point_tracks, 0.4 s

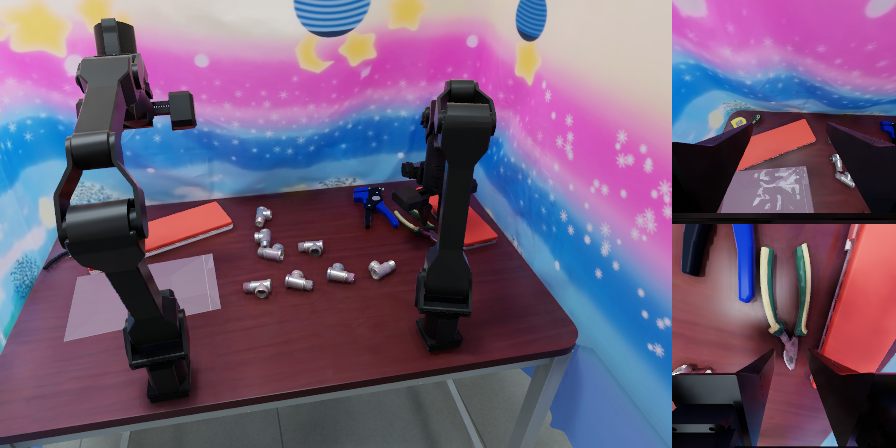R 214 -11 1101, 0 83 56, 90 -25 36, 36. L -347 -181 907, -17 6 98, 98 -13 18, 86. Camera 676, 0 -82 -58
0: (438.1, 171.2, 1.034)
1: (421.5, 222.0, 1.091)
2: (442.4, 215.9, 1.111)
10: (131.5, 105.9, 0.789)
11: (176.8, 122.9, 0.916)
12: (116.6, 128.1, 0.897)

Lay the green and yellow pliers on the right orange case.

0: (439.2, 172.1, 1.032)
1: (422.6, 223.0, 1.089)
2: (443.5, 216.8, 1.109)
10: (131.4, 105.8, 0.789)
11: (176.8, 122.8, 0.916)
12: (116.5, 127.9, 0.897)
